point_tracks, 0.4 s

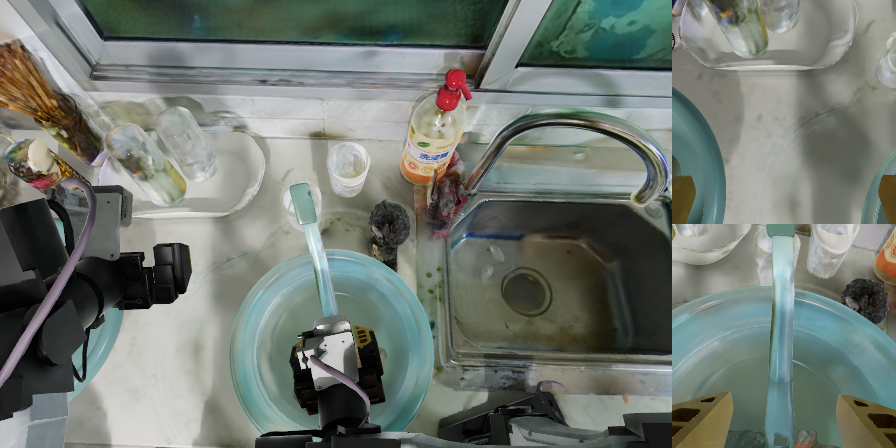R -3 156 585, -11 -56 82, 98 -22 -2, 55. L -252 42 536, -2 -23 97, 100 -4 2, 94. Camera 768, 0 -36 -93
0: (344.5, 421.6, 0.487)
1: (307.0, 344.7, 0.586)
2: (360.6, 333.1, 0.585)
10: (80.6, 294.5, 0.419)
11: (179.8, 255.7, 0.537)
12: (88.2, 259.1, 0.535)

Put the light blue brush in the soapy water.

0: (344.0, 428.7, 0.455)
1: (299.0, 344.7, 0.549)
2: (357.4, 333.8, 0.555)
10: (80.7, 294.6, 0.419)
11: (180.0, 255.7, 0.537)
12: (88.2, 259.0, 0.535)
